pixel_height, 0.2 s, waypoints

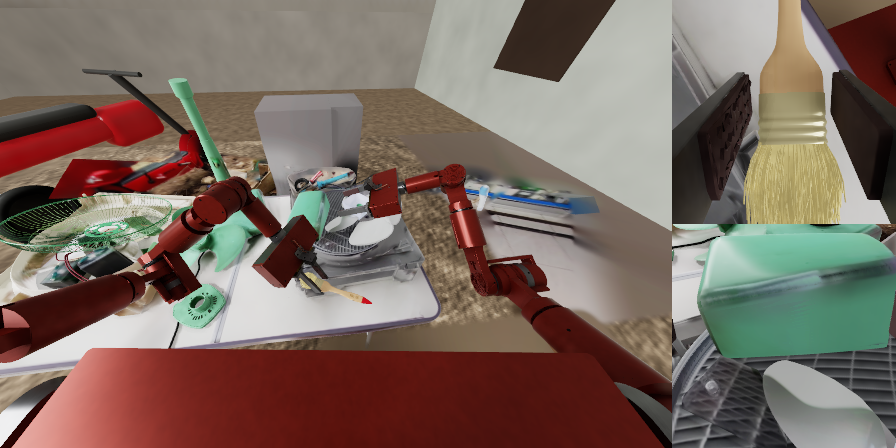R 30 387 466, -88 44 16, 18 0 98, 94. L -42 472 236, 51 83 -23, -38 -3 -93, 35. Base. Head 0 46. Camera 609, 0 72 69, 100 0 0

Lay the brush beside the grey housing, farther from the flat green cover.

R345203222500500500500 L333288121504491505465 B500500500 E500500
